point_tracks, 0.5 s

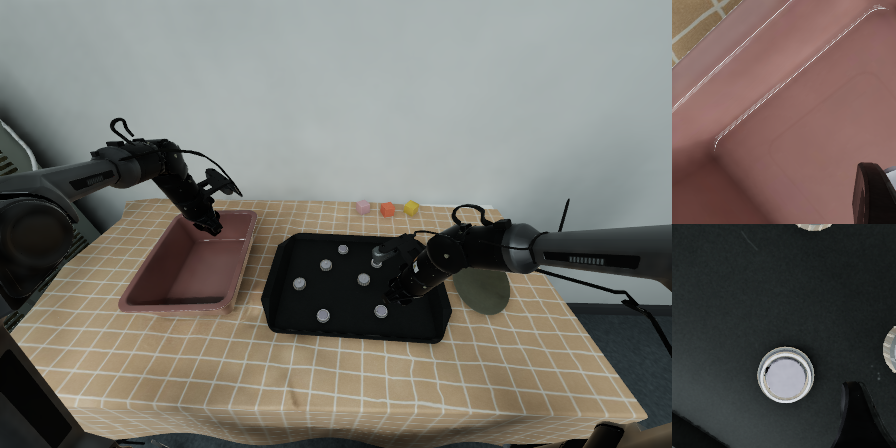R 143 153 541, -13 55 82, 86 -35 38, 31. L -304 9 603, 1 56 83, 77 53 -37, 19. Camera 534, 0 -73 -68
0: (424.1, 272.3, 0.442)
1: (391.9, 298.6, 0.531)
2: (409.2, 288.0, 0.550)
10: (187.5, 195.9, 0.503)
11: (217.4, 231.9, 0.596)
12: (208.2, 223.5, 0.610)

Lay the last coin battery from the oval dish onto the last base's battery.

0: (442.6, 258.8, 0.456)
1: (410.4, 287.1, 0.547)
2: (429.1, 279.9, 0.561)
10: (217.7, 192.4, 0.481)
11: (245.4, 228.6, 0.576)
12: (237.0, 221.4, 0.589)
